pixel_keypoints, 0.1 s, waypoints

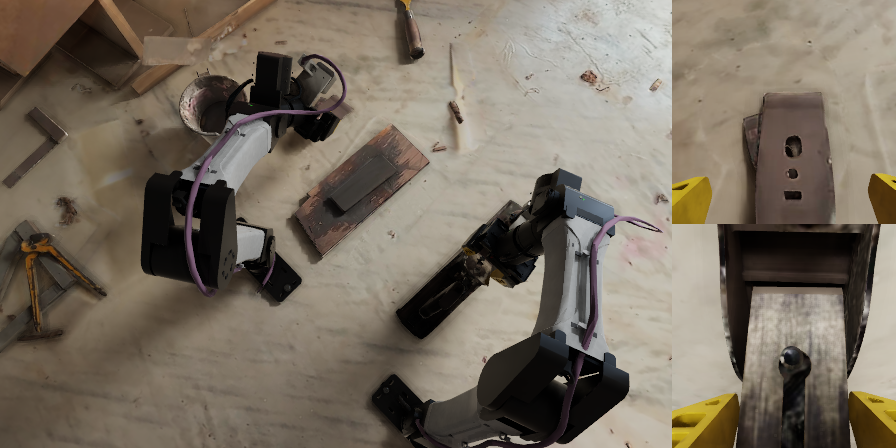R 286 74 736, -20 35 91, 71 70 -11, 56. L -43 -248 806, 44 -34 83, 76 64 -14, 81. Camera 820, 0 -23 -97

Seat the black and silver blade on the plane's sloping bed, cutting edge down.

R684528502634541500656572503 L449334500497345500463306499
